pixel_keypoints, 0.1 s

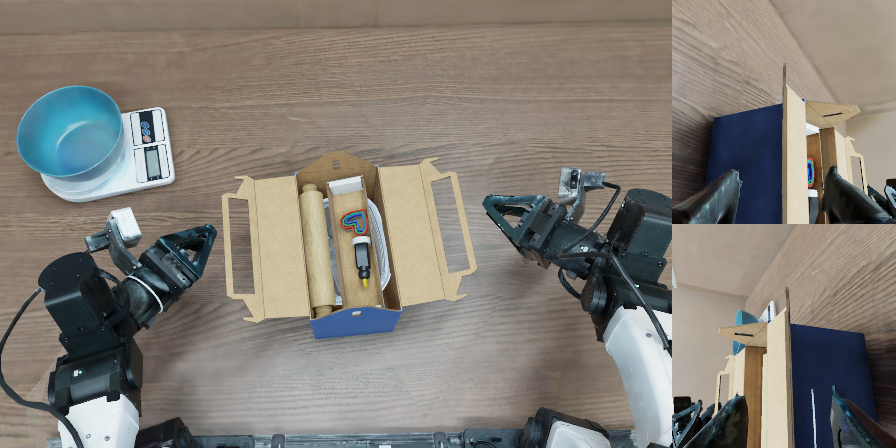R 214 -20 765, -74 -46 50, 40 29 87, 36. L -176 21 749, 53 -61 59, 47 -38 -80, 37. Camera 900, -1 -36 -93

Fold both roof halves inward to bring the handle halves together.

R742541500654468503661486498 L300615505374514504364534500
